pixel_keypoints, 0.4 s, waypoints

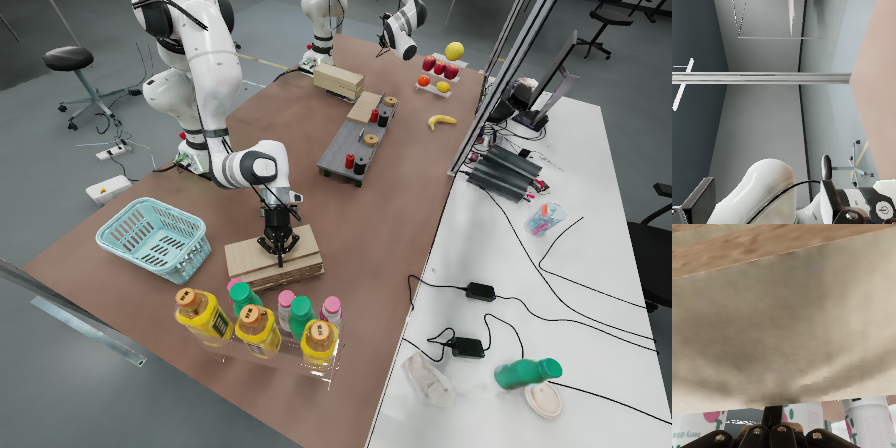R -168 117 826, 5 99 11, 99 -6 14, 0. L 229 -1023 1409, -29 -76 58, -5 62 78, 74. Camera 874, 7 -59 -81

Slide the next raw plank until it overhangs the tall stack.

R442497496435557490455554499 L553217500
